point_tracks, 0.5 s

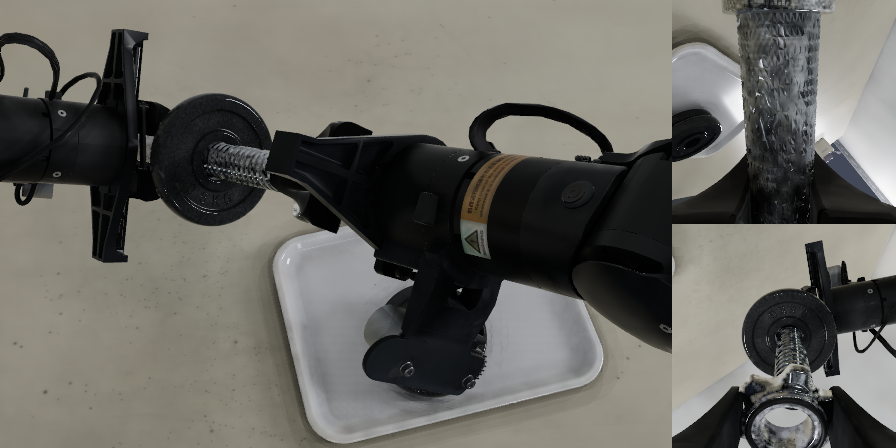R -7 -24 497, -61 -16 78, -74 -23 -63, 45. L -103 -54 653, 77 2 64, 12 -99 -11, 21. Camera 707, 0 -49 -87
0: (475.4, 213.1, 0.403)
1: (364.9, 197.0, 0.517)
2: (281.0, 168.3, 0.476)
10: (50.1, 140.8, 0.576)
11: (205.7, 127.4, 0.651)
12: (200.5, 179.7, 0.655)

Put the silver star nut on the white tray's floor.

0: (505.7, 214.8, 0.396)
1: (377.9, 196.8, 0.506)
2: (312.3, 169.5, 0.472)
10: (44.7, 144.9, 0.573)
11: (196.9, 140.9, 0.652)
12: (195.4, 166.8, 0.654)
